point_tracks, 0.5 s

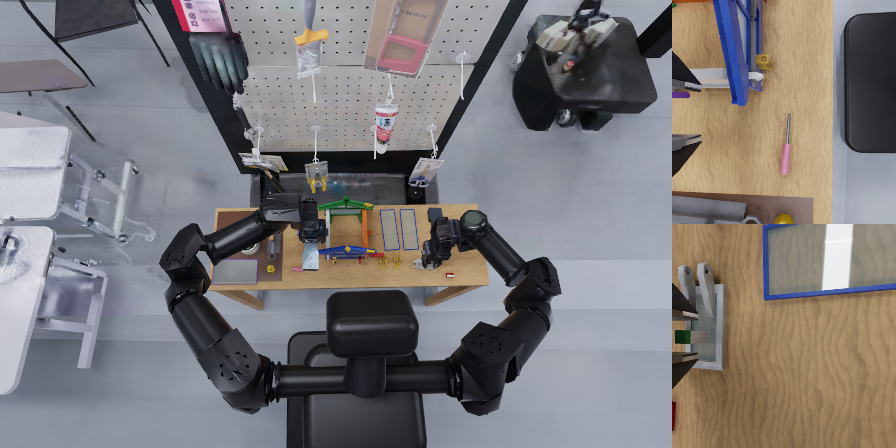R 332 141 1273, 1 55 83, 100 -2 0, 25. L -70 50 1168, 0 32 95, -100 3 -1, 33. Camera 1354, 0 -32 -95
0: (437.9, 247.1, 1.173)
1: (423.9, 264.1, 1.273)
2: (436.7, 263.9, 1.273)
10: (312.1, 228.1, 1.054)
11: (306.0, 239.7, 1.168)
12: (322.5, 239.2, 1.169)

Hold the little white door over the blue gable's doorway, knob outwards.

0: (437.5, 247.6, 1.177)
1: (427.1, 264.5, 1.277)
2: (432.8, 264.4, 1.277)
10: (312.1, 228.1, 1.055)
11: (305.9, 239.7, 1.168)
12: (322.6, 239.2, 1.169)
